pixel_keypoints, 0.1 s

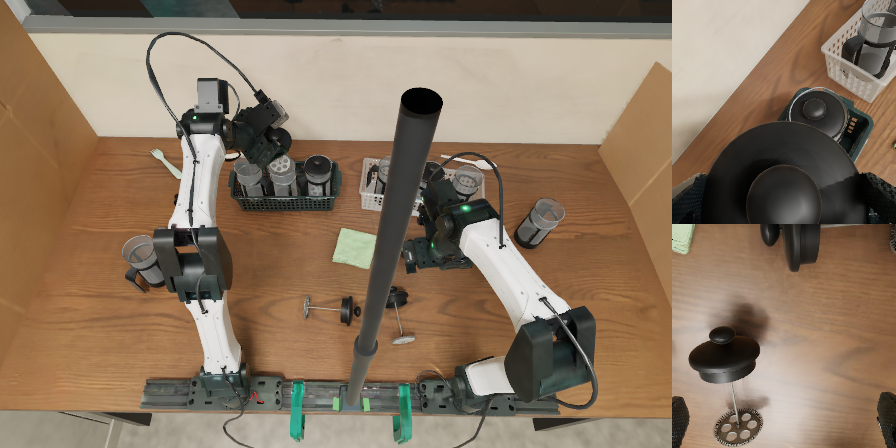R 206 90 909, -7 41 91, 99 -8 11, 91. L -139 -192 933, 56 -11 82, 56 78 -28, 71. Camera 979, 1 -53 -85

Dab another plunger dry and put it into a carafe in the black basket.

R580523553546577525596570524 L402371527446387531435364517
